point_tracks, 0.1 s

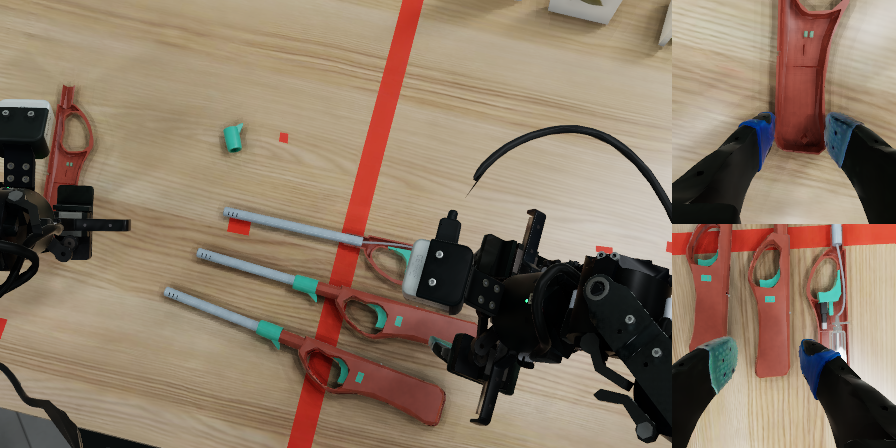R 90 75 843, -48 11 87, 29 -92 27, 39. L -252 -6 931, 1 -6 100, 100 3 0, 33. Camera 902, 0 -29 -96
0: (542.3, 311.8, 0.738)
1: (437.0, 350.9, 0.835)
2: (456.0, 282.7, 0.851)
10: (13.2, 225.1, 0.811)
11: (84.8, 218.3, 0.931)
12: (26.3, 216.5, 0.931)

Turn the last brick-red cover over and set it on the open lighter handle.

0: (542.1, 311.6, 0.738)
1: (437.0, 350.7, 0.835)
2: (455.8, 282.9, 0.851)
10: (12.9, 224.9, 0.811)
11: (77.1, 218.0, 0.931)
12: (34.3, 216.3, 0.931)
